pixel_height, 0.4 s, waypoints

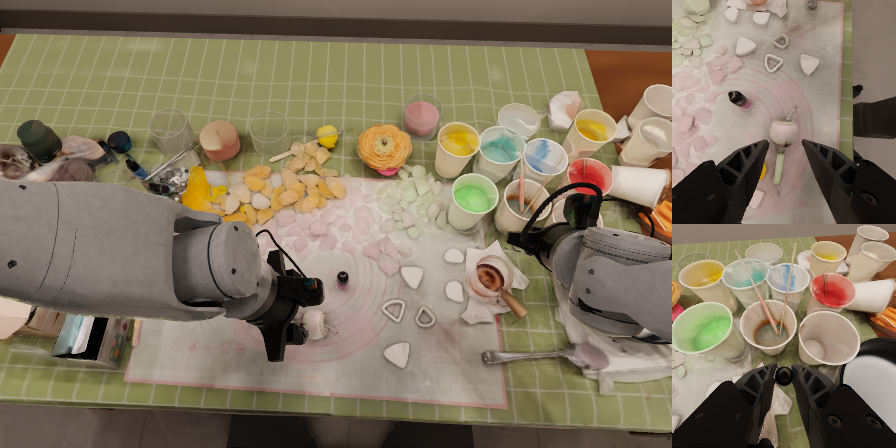R 328 657 292, 14 81 57, 97 -1 -23, 20. L -51 674 168, 34 94 1, 5 0 -100, 40. Camera 748, 0 90 44, 100 0 0

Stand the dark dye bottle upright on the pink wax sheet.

R544235104500500500494 L302315088501500499482
